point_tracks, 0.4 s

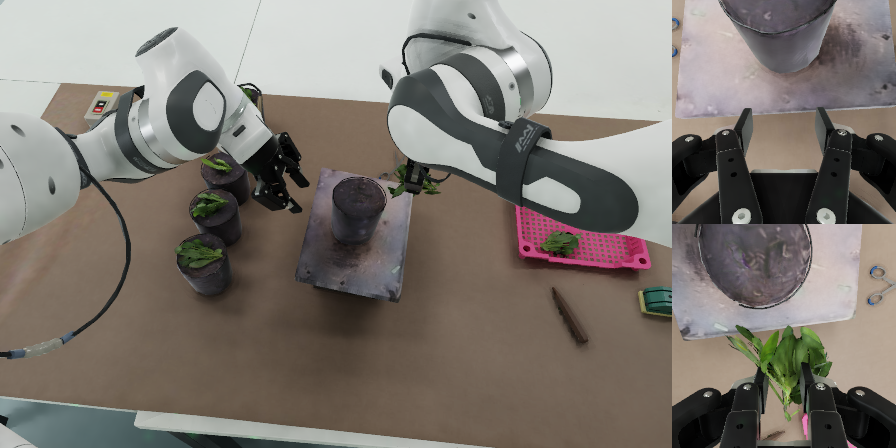R 131 -70 789, 2 53 85, 29 -82 50, 26. L -66 -50 860, 49 56 67, -21 82 -53, 55. Camera 864, -1 -55 -84
0: (426.0, 130.5, 0.687)
1: (412.9, 192.2, 0.777)
2: (418.6, 170.5, 0.801)
10: (259.0, 151.8, 0.779)
11: (293.7, 213.1, 0.840)
12: (304.1, 179.7, 0.880)

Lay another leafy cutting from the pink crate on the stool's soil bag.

0: (379.8, 124.7, 0.687)
1: (372.1, 188.3, 0.776)
2: (377.5, 166.8, 0.800)
10: (259.1, 151.8, 0.779)
11: (293.8, 213.1, 0.839)
12: (304.3, 179.6, 0.880)
